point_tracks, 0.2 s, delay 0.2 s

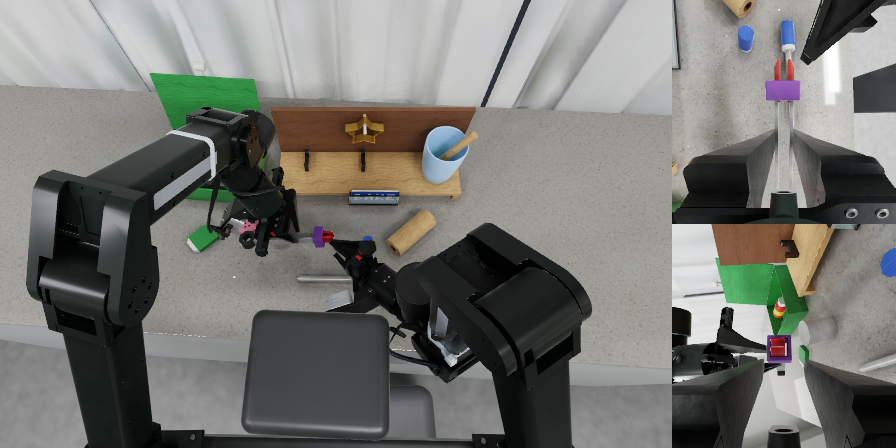R 5 44 713, -69 -48 54, 19 60 77, 35. L -71 18 732, 41 56 72, -9 81 -58, 16. Camera 814, -2 -37 -93
0: (393.7, 290.9, 0.648)
1: (335.5, 241.1, 0.692)
2: (341.8, 259.5, 0.734)
10: (256.7, 191.2, 0.646)
11: (293.0, 243.2, 0.722)
12: (296.1, 226.1, 0.742)

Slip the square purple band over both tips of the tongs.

0: (403.4, 298.5, 0.637)
1: (343.2, 247.7, 0.679)
2: (349.2, 265.8, 0.723)
10: (217.3, 158.8, 0.665)
11: (256.7, 200.5, 0.760)
12: (258.1, 190.8, 0.769)
